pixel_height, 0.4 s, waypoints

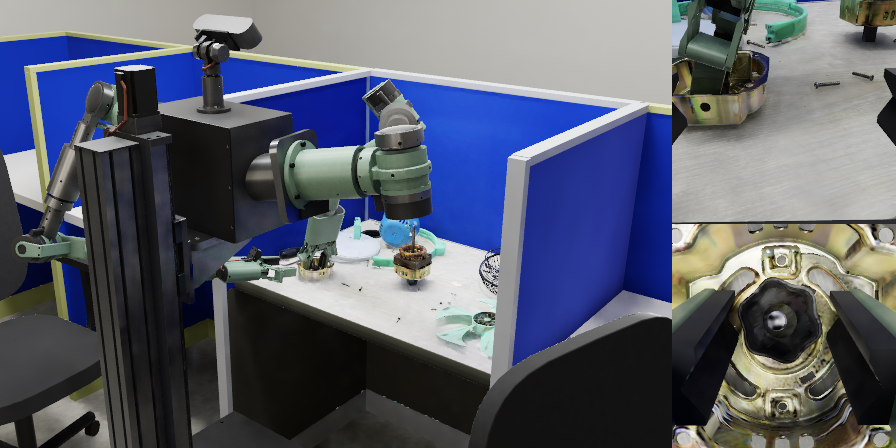R -60 847 1973, -19 94 29, 84 1 54, 37. L -129 795 1854, 83 17 53, 54 -1 -84, 73. Camera 871, 0 34 94, 100 0 0

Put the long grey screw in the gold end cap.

R322256064499499501497 L287266076500500500501
